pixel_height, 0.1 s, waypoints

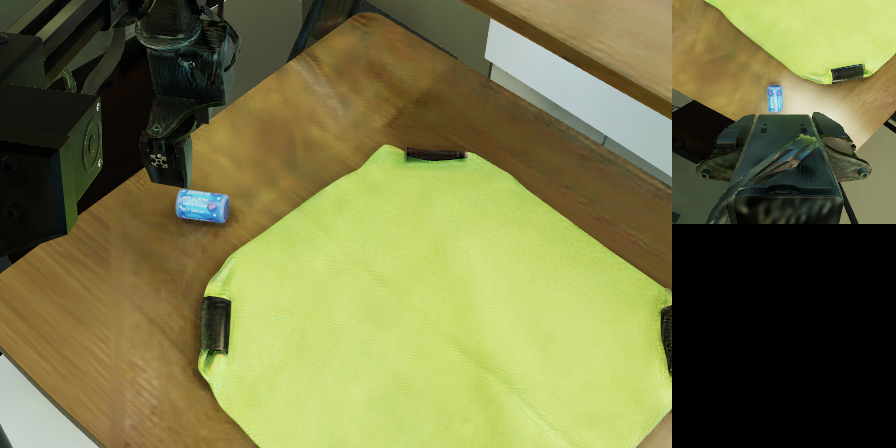R -102 527 485, 0 100 -2, -17 -2 -99, 51. Camera 622, 0 79 62, 100 0 0

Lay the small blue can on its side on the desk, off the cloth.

R181135099500500500501
